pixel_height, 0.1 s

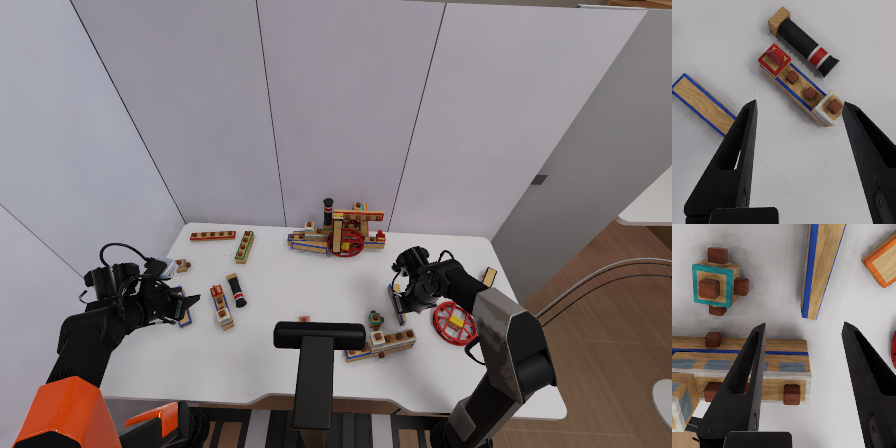R 218 715 372, -7 97 22, 97 2 23, 46. L -343 624 352, 22 70 68, 95 0 -30, 52. Camera 808, 3 72 70, 100 -4 0

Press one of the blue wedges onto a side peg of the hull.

R405309081501507499499 L188294185500500500501
